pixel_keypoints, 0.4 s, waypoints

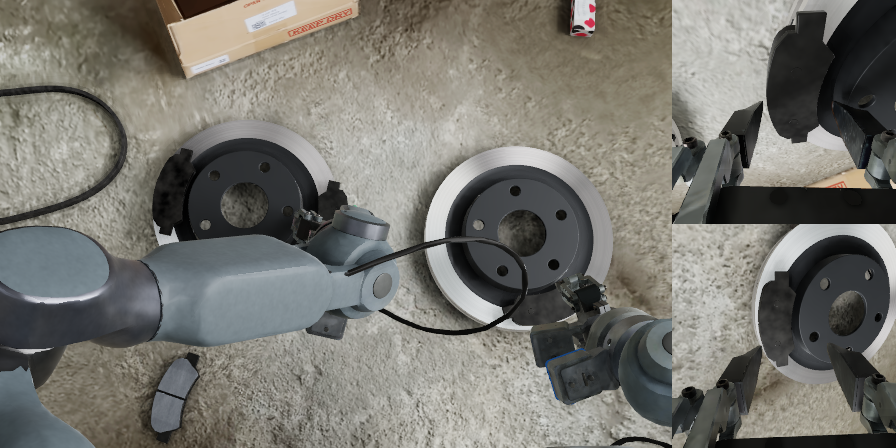R 278 99 1217, -10 -13 99, -30 -94 -16, 54. L -8 -2 1312, -7 -17 98, -97 -23 -11, 55. Camera 1331, 0 -22 -98

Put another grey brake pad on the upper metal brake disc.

R764657500736662500720582501 L520536499470492491519514501
